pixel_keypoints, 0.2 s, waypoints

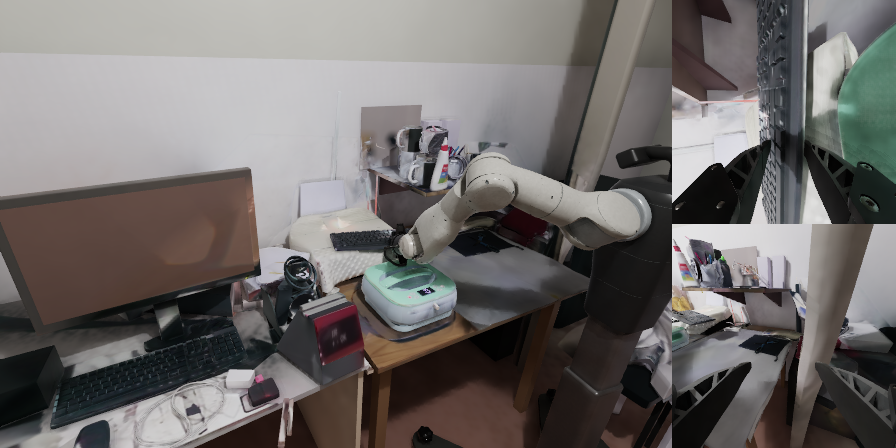R 1104 -33 1307, -65 -4 76, 74 -27 62, 82. L 213 75 1292, -15 5 99, 8 100 -4, 37. Camera 744, 0 -92 -40

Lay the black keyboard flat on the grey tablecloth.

L568518490557523491556515490
